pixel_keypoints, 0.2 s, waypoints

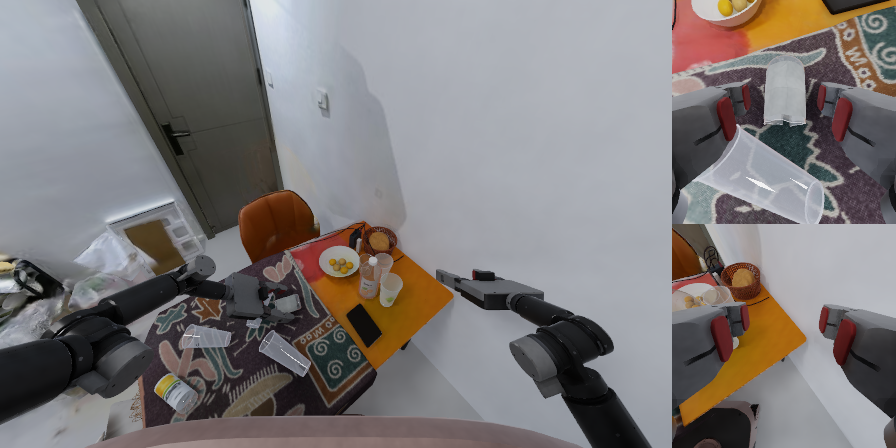R 419 174 790, 2 -2 100, 100 1 -2, 106. L -201 323 928, 53 39 76, 32 73 -60, 106. Base. Camera 910, 0 -73 -68

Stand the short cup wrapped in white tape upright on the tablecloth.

R641590499602575499639575499 L428613501454641501448599501 B500500500
